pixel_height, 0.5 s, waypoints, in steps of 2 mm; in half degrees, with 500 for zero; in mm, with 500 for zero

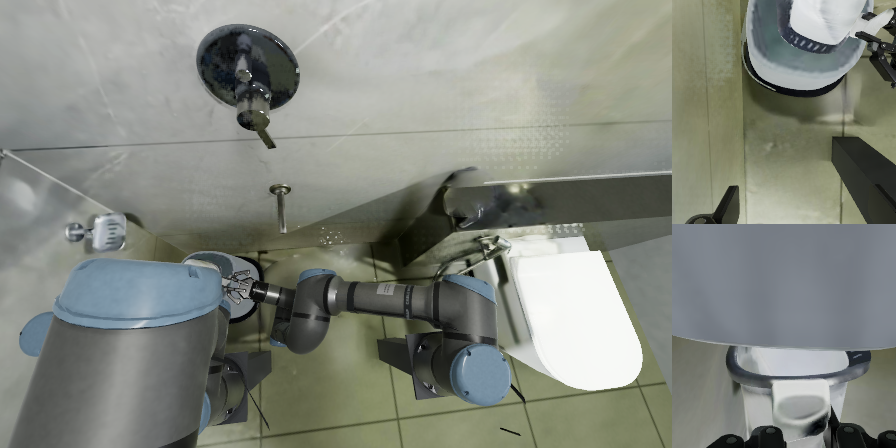R -366 1090 164, -95 -25 21, -22 3 -98, 26. L -469 859 -10, 0 100 0, 99 0 10, 87. Camera 1457, 6 94 35, 100 -6 0

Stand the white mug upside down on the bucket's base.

R222281179499499501474 L148332299500500500501
